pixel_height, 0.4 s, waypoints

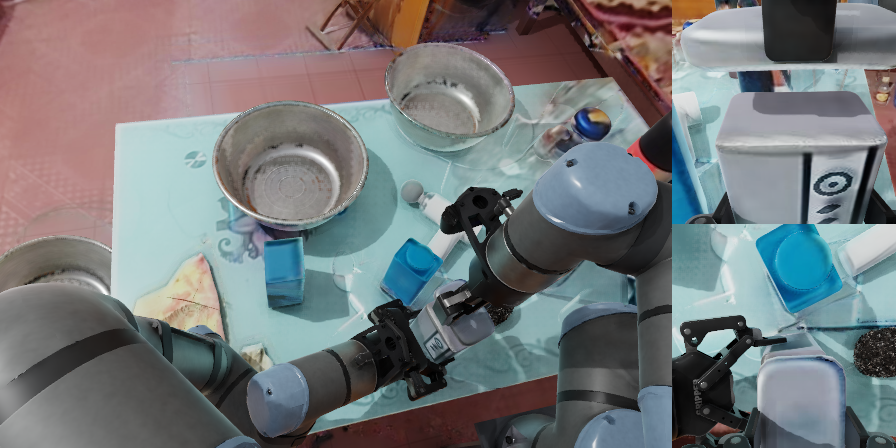R 237 569 196, 1 100 0, 92 0 39, 57. L 228 677 188, 82 42 39, 43 0 -90, 83. Camera 751, 8 86 50, 100 -9 0

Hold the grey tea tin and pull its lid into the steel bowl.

R466309185500500501459 L436335073500499500460
